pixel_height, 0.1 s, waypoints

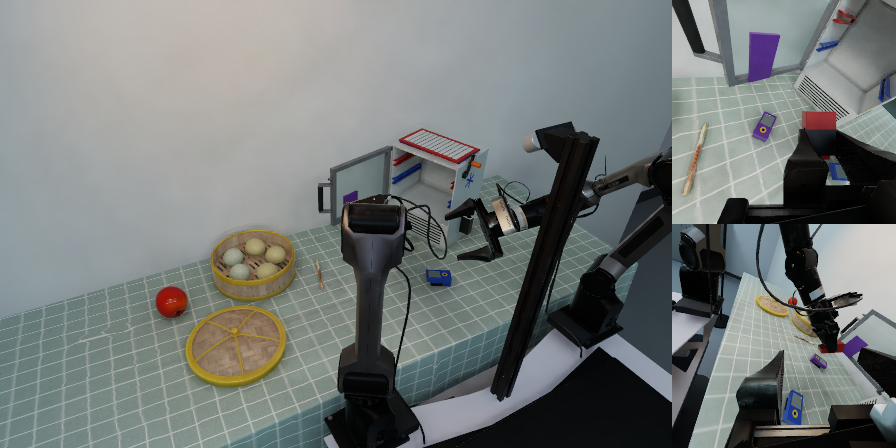R 276 649 870, -95 29 -8, -21 -45 86, 97. L 120 704 962, 19 56 81, 95 -31 0, 34. Camera 841, 0 58 82, 100 0 0

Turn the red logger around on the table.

R457236196501498502501 L392228160510505486466
